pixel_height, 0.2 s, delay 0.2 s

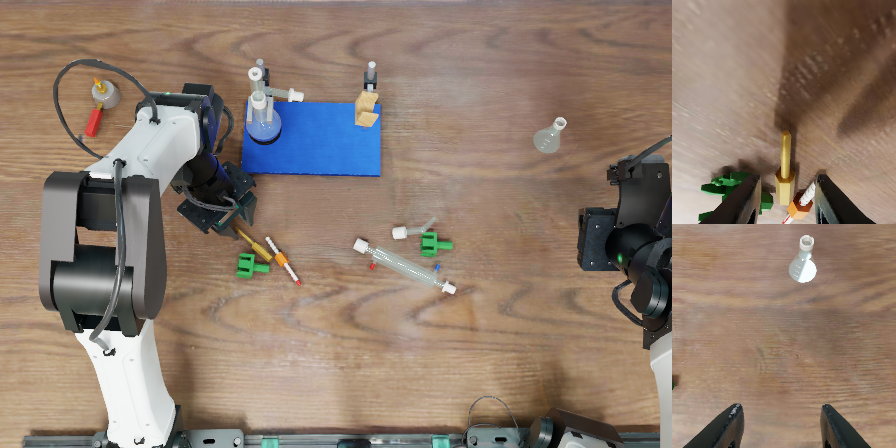R 334 710 254, 0 77 64, 100 0 0, 37. L -139 872 294, 27 93 -25, 67 1 75, 27. Camera 906, 1 95 32, 100 -1 0

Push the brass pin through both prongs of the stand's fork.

R599217196500500500501 L240230024502501504501
